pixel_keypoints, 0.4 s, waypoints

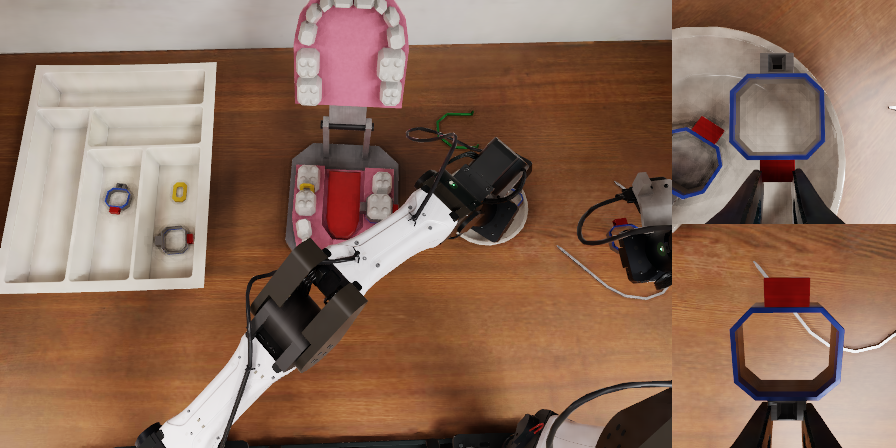R 416 50 773, 5 19 98, 99 -13 -3, 15. L 265 -18 924, 52 8 85, 71 52 -48, 16. Camera 906, 1 -36 -93

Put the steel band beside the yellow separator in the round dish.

R843533500789554500803551500 L629479526656496528645487520
